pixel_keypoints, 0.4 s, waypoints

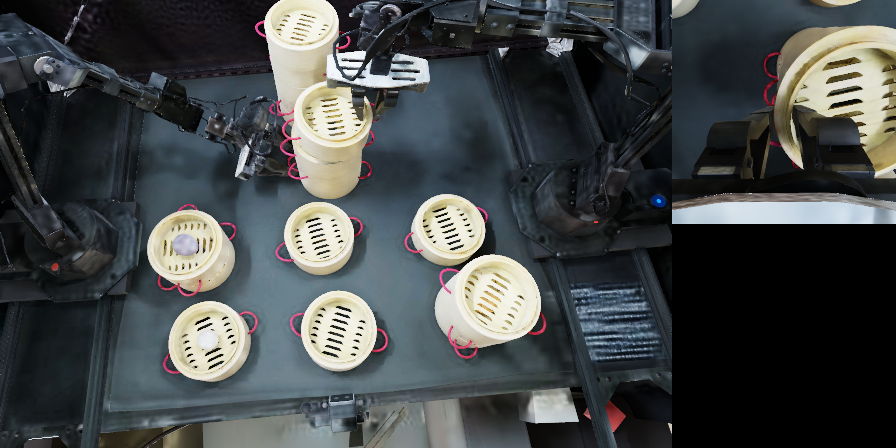R 54 -186 694, -7 36 93, -100 -3 -7, 13. L -88 -131 863, 86 32 40, 17 -91 37, 41. Camera 778, -2 -37 -93

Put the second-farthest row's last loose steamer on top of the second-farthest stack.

R541259506535335505523335506 L404372500459400491457413509
